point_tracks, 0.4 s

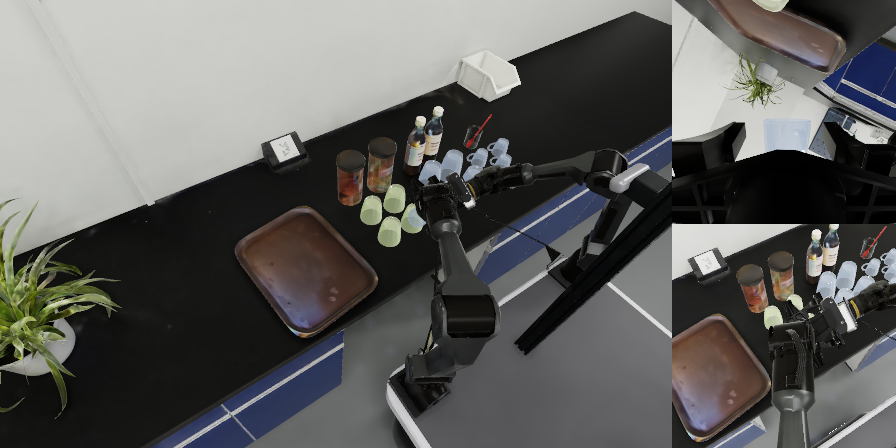R 238 -28 1040, -90 43 -3, 43 89 -14, 84. L 237 -33 990, 15 9 99, -46 -87 15, 41. Camera 1002, 0 -62 -78
0: (461.6, 195.0, 1.044)
1: (413.8, 197.0, 1.048)
2: (431.5, 230.7, 1.033)
10: (431.5, 204.8, 0.871)
11: (421.0, 201.1, 0.994)
12: (432.6, 221.3, 0.985)

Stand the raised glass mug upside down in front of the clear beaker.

0: (458.0, 195.5, 1.042)
1: (410.2, 197.9, 1.044)
2: (428.4, 231.9, 1.031)
10: (429.5, 205.0, 0.887)
11: (422.2, 207.9, 1.007)
12: (425.7, 214.6, 1.004)
